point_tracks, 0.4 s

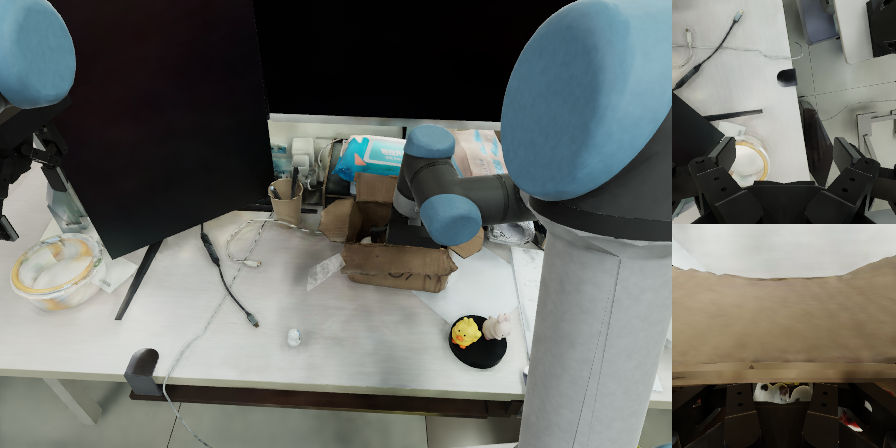R 125 77 912, -8 71 70, -99 -11 0, 42. L -370 -18 561, -1 72 69, -23 67 -71, 85. Camera 720, 0 -72 -69
0: (410.0, 219.2, 0.828)
1: (413.7, 264.1, 0.912)
2: (383.1, 260.6, 0.912)
10: (-16.0, 123.9, 0.478)
11: (3.7, 238.9, 0.524)
12: (63.0, 183.3, 0.598)

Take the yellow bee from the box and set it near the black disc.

0: (409.8, 220.0, 0.827)
1: (403.2, 263.6, 0.911)
2: (393.2, 262.5, 0.911)
10: (-16.1, 123.9, 0.478)
11: (3.7, 238.9, 0.524)
12: (63.0, 183.2, 0.598)
